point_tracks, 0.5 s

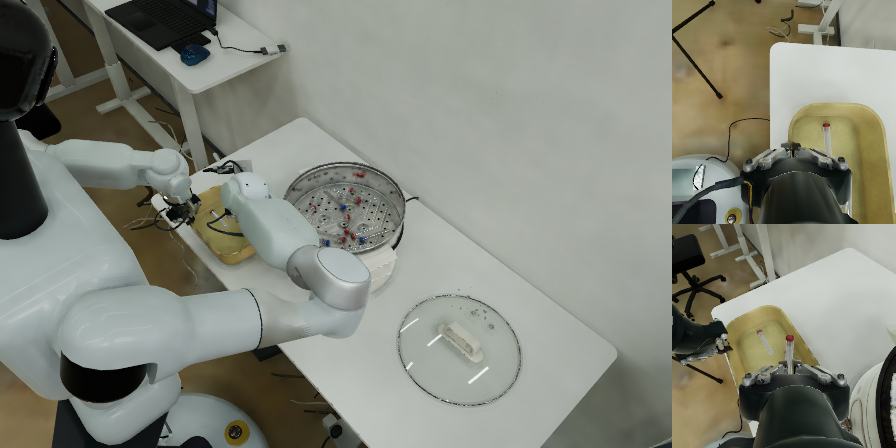R -243 -25 1381, -21 10 97, 97 -8 22, 10. L -399 1 1458, -6 41 91, 75 -58 31, 4. Camera 1153, 0 -65 -76
0: (244.7, 208.4, 1.264)
1: (237.1, 214.8, 1.378)
2: (248.6, 214.0, 1.384)
10: (182.1, 205.3, 1.348)
11: (194.8, 221.9, 1.461)
12: (187.6, 226.9, 1.454)

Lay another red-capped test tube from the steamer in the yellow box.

0: (247.4, 223.4, 1.341)
1: (242.8, 234.2, 1.454)
2: (248.8, 230.1, 1.459)
10: (182.1, 205.3, 1.348)
11: (194.2, 222.3, 1.461)
12: (188.1, 226.5, 1.454)
